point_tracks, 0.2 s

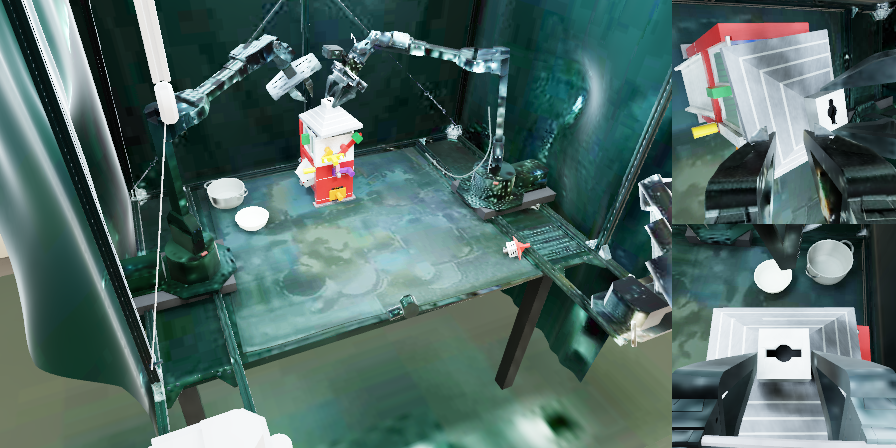R -13 -357 1433, -61 77 19, -46 -54 71, 36. L -80 -359 1386, 38 36 85, 81 -57 -12, 20. Camera 936, 0 -78 -62
0: (356.7, 66.5, 1.410)
1: (335.7, 104.4, 1.413)
2: (327.1, 97.5, 1.452)
10: (287.8, 69.1, 1.284)
11: (313.3, 91.7, 1.383)
12: (302.0, 100.2, 1.388)

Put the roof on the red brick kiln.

0: (355.1, 62.2, 1.412)
1: (329.6, 96.6, 1.431)
2: (326.9, 94.0, 1.445)
10: (286.2, 68.7, 1.282)
11: (312.4, 90.8, 1.381)
12: (300.8, 99.6, 1.387)
